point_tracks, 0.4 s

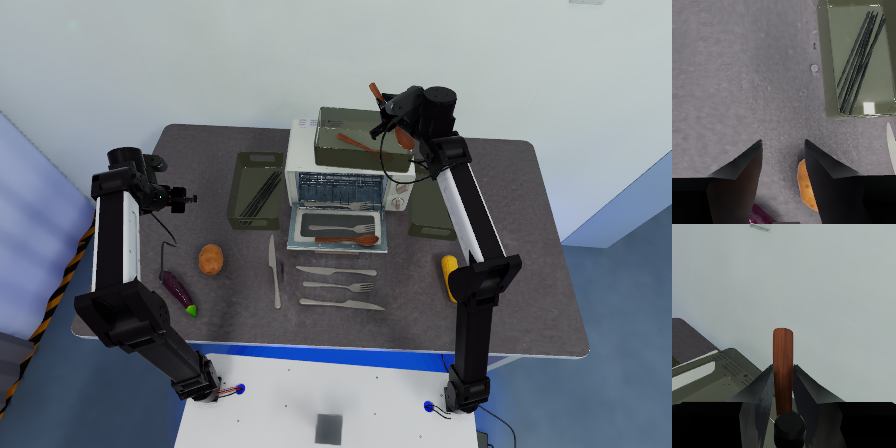R 108 -293 828, -53 -63 58, 80 -59 10, 15. L -406 -52 882, 1 5 100, 100 5 -1, 34. Camera 939, 2 -52 -85
0: (415.4, 123.1, 0.758)
1: (376.0, 103.8, 0.826)
2: (387.8, 95.6, 0.829)
10: (148.2, 196.9, 0.762)
11: (184.8, 203.7, 0.882)
12: (163.2, 202.8, 0.882)

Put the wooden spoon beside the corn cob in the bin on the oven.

0: (407.3, 125.9, 0.816)
1: (371.6, 110.0, 0.888)
2: (377.6, 105.8, 0.892)
10: (148.1, 197.0, 0.762)
11: (184.9, 203.8, 0.882)
12: (162.9, 202.8, 0.882)
